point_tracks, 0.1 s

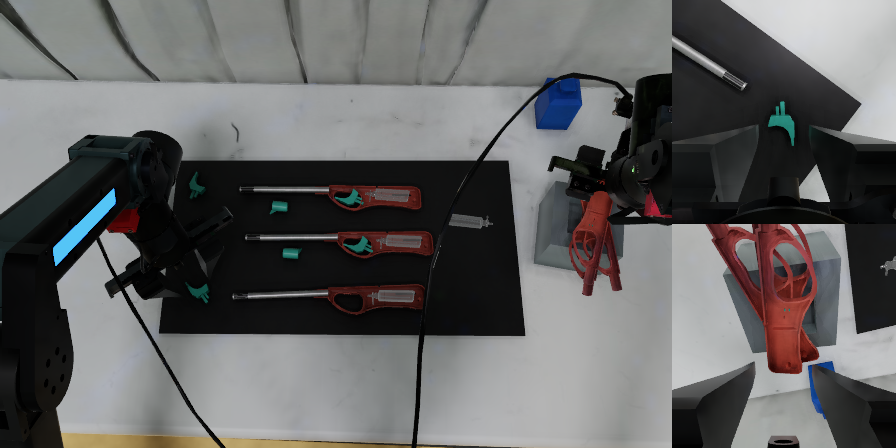R 331 -39 777, 14 5 99, -94 -31 15, 46. L -189 76 846, 16 55 82, -82 53 -19, 41. Camera 853, -2 -37 -93
0: (642.1, 180.6, 0.659)
1: (636.9, 199.9, 0.773)
2: (582.2, 183.6, 0.782)
10: (157.0, 232.5, 0.748)
11: (172.6, 294.5, 0.840)
12: (212.4, 269.3, 0.852)

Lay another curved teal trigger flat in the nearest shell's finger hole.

0: (642.2, 180.5, 0.659)
1: (637.2, 200.0, 0.773)
2: (581.8, 183.6, 0.782)
10: (158.2, 234.0, 0.753)
11: (173.4, 295.8, 0.845)
12: (213.6, 270.2, 0.857)
